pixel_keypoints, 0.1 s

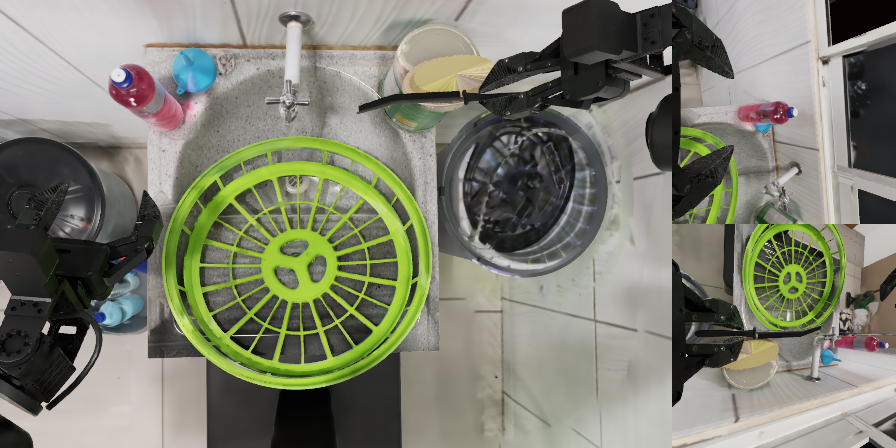R 203 -171 643, -58 3 82, -4 -100 0, 12. L -295 -60 636, 3 -80 60, 99 11 9, 95. Camera 853, 6 -2 -100

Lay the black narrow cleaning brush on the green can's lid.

R744239491655293492653270492
